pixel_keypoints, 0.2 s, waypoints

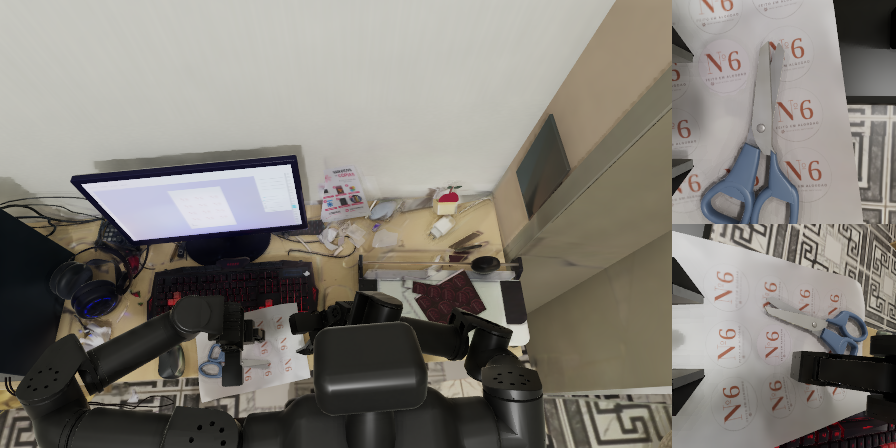R -98 314 1095, -63 48 61, -24 -87 43, 50. L -246 312 1092, -2 42 91, -100 6 -5, 71. Camera 1166, -2 -44 -90

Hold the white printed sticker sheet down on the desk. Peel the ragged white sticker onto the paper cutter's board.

R491651500467689501462655498 L415668499409677502439683493
